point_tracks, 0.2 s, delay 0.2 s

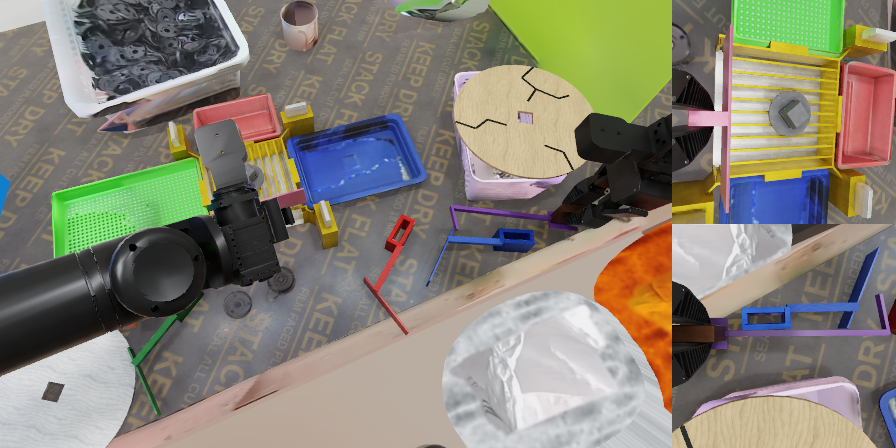R 362 -16 683, -24 39 89, 10 -90 42, 14. L -116 -3 684, -9 -6 99, 96 -28 7, 12. Camera 705, 0 -44 -90
0: (640.2, 174.6, 0.577)
1: (575.6, 223.5, 0.676)
2: (572.7, 203.5, 0.691)
10: (252.5, 226.9, 0.565)
11: (270.2, 218.8, 0.685)
12: (249.8, 224.8, 0.683)

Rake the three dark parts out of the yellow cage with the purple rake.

0: (658.4, 169.1, 0.629)
1: (598.6, 213.2, 0.731)
2: (596.1, 202.4, 0.740)
10: (252.6, 226.9, 0.565)
11: (266.4, 219.8, 0.684)
12: (253.7, 223.6, 0.683)
